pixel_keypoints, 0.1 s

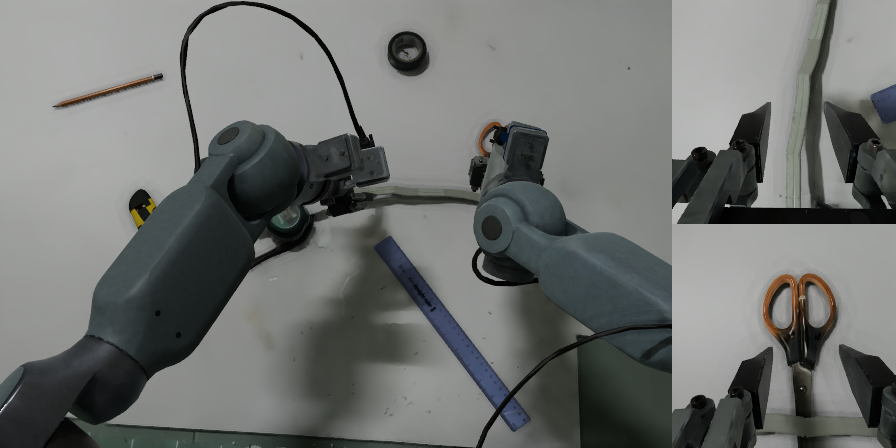R 233 -84 1229, 12 -28 95, 98 19 -6, 46. L 44 -56 1181, 44 0 90, 22 97 -11, 35. Camera 1198, 0 -29 -96

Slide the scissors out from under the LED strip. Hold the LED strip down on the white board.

R669440499639402499688417499 L492432500536465500528411500
